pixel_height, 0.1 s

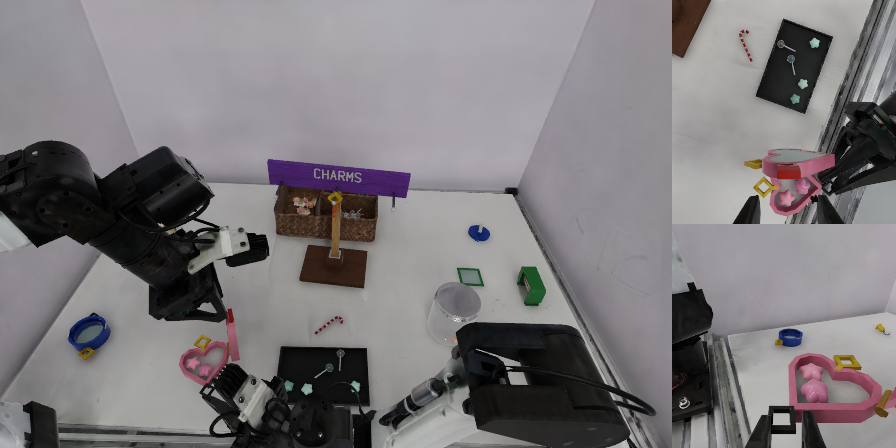R -163 550 243, -90 4 43, 43 -4 90, 16. L -155 429 315, 38 92 14, 34 0 -94, 32. Camera 691, 1 67 75, 100 -2 0

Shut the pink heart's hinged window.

R215395141500500500488 L216304259500500500500
